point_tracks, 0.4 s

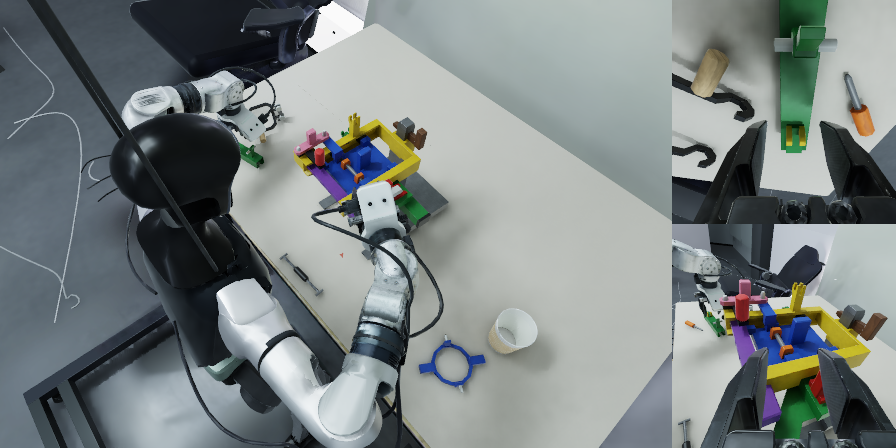R 51 -54 679, -18 -74 65, 97 -26 -3, 33. L -252 -213 1040, -12 44 89, -60 68 -42, 39. Camera 824, 0 -52 -85
0: (386.2, 248.0, 0.601)
1: (351.7, 195.3, 0.680)
2: (383.3, 186.8, 0.678)
10: (230.0, 105.4, 0.933)
11: (227.1, 146.0, 1.028)
12: (243.4, 132.0, 1.052)

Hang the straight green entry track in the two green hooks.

0: (386.3, 247.9, 0.601)
1: (352.0, 195.2, 0.680)
2: (383.0, 186.8, 0.678)
10: (230.4, 111.0, 0.950)
11: (227.6, 151.0, 1.043)
12: (244.0, 136.9, 1.069)
